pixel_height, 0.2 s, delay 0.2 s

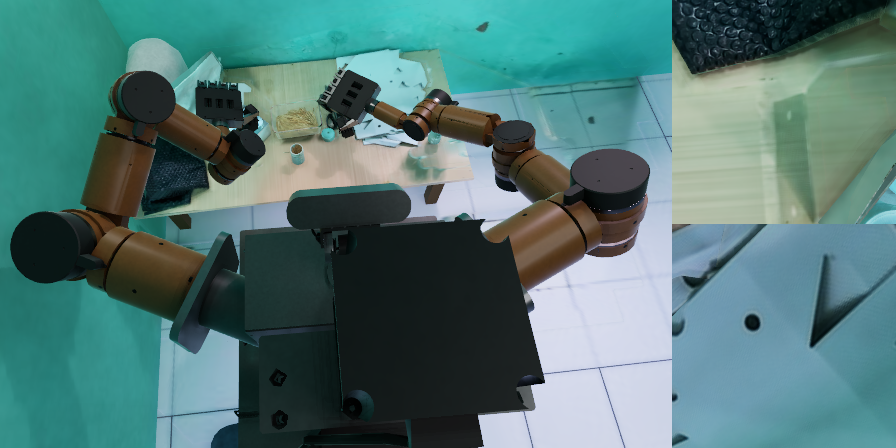R 4 1202 887, 13 98 11, 29 7 -95, 70, tips -93 -70 152, -120 -144 151, -92 -159 152, -37 -90 43, -19 -109 34. L -338 1140 830, -6 100 0, -70 -4 71, 57, tips -94 73 150, -108 132 155, -84 150 151, -37 91 41, -19 109 33. Camera 1224, -1 92 39, 100 2 0

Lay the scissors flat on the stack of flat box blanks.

R344116022500500499490t500499499i508509500m506508500r500500500l500500500 L231114122500500500499m500500500r500500500l500500501
